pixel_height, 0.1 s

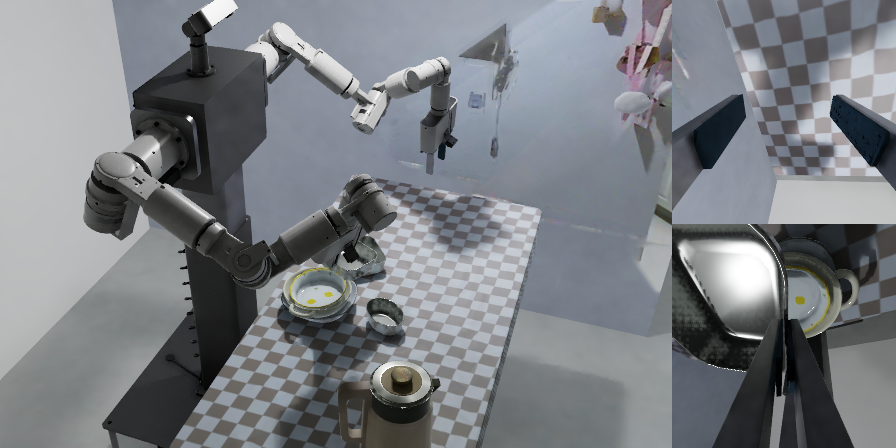R -10 1095 1446, -18 90 40, -75 14 -65, 2. L 289 1119 1952, 4 99 16, -51 16 -84, 69. Camera 1280, 0 56 83, 100 0 0

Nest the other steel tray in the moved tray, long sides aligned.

R340254144498518501498 L436162161500500500501
